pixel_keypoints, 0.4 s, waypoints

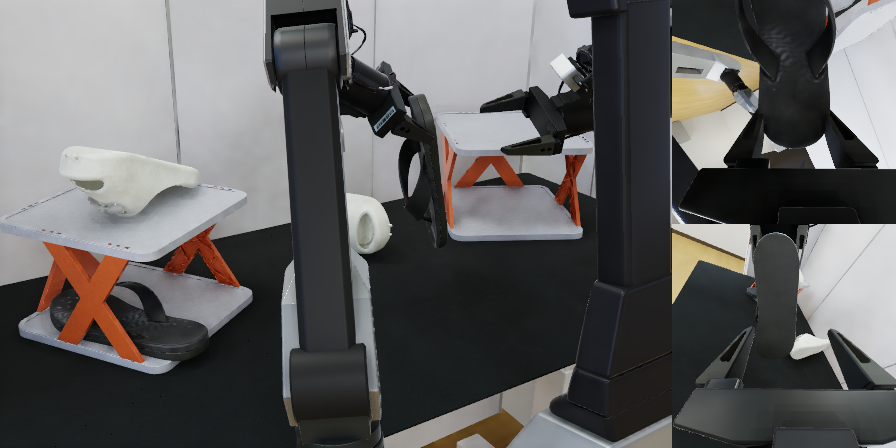R 242 -142 1124, -97 19 -12, -22 -71 67, 94. L 119 -143 1049, 78 32 53, -15 -73 67, 66. Camera 553, -1 -93 -38

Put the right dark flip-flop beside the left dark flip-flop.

R746334501685394501656319503 L512282463564347462566382489
